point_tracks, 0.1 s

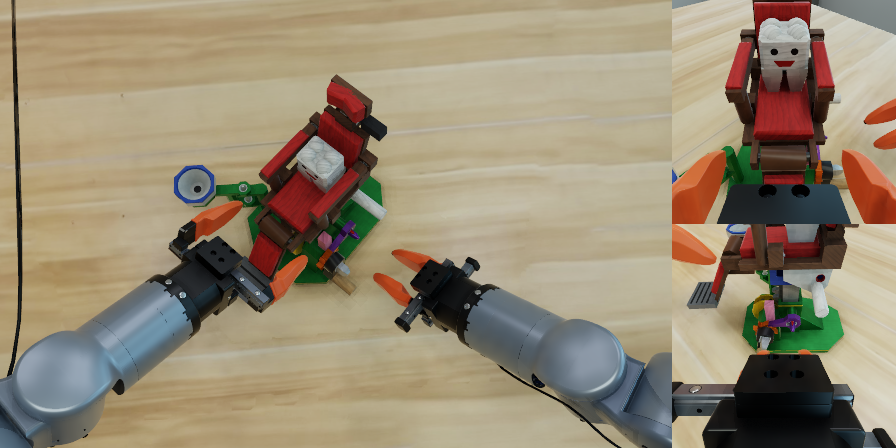R 62 50 673, -62 -31 72, 64 -73 24, 28. L -73 12 621, 58 -48 66, 75 62 -21, 85. Camera 756, 0 -30 -95
0: (474.2, 312.0, 0.586)
1: (377.9, 283.7, 0.668)
2: (403.9, 252.4, 0.679)
10: (180.0, 300.9, 0.543)
11: (303.3, 267.7, 0.611)
12: (230.2, 204.9, 0.632)

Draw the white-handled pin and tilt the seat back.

0: (481.8, 301.9, 0.580)
1: (382.7, 274.1, 0.660)
2: (409.4, 242.3, 0.672)
10: (179.8, 300.9, 0.543)
11: (303.6, 268.1, 0.610)
12: (229.8, 204.6, 0.632)
